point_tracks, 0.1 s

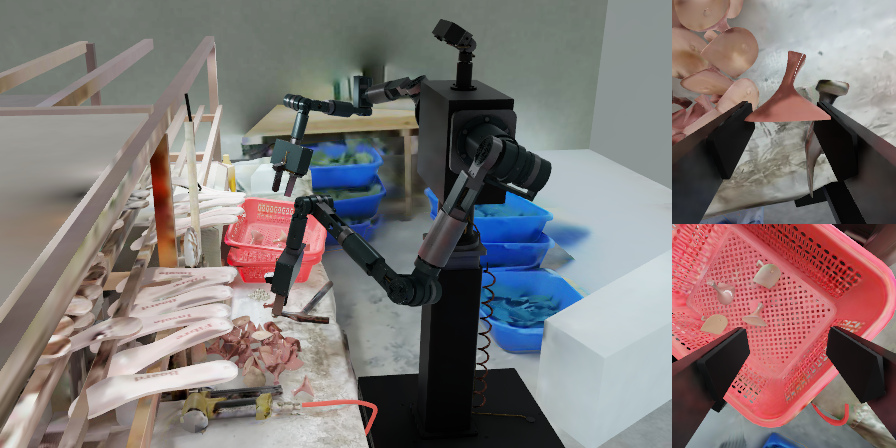R -175 -110 2257, -28 95 12, -62 -27 74, 64. L -145 210 1802, -22 90 38, 16 -35 92, 47. Camera 882, 0 -94 -34
0: (291.9, 154.3, 2.243)
1: (289.2, 193.1, 2.226)
2: (274.8, 186.9, 2.288)
10: (289.3, 264.3, 1.757)
11: (283.1, 299.2, 1.833)
12: (277.0, 310.9, 1.771)

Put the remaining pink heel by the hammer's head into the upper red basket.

0: (292.0, 154.3, 2.243)
1: (289.3, 193.1, 2.226)
2: (274.7, 186.9, 2.288)
10: (293.8, 261.1, 1.753)
11: (285.0, 296.0, 1.827)
12: (279.3, 306.8, 1.769)
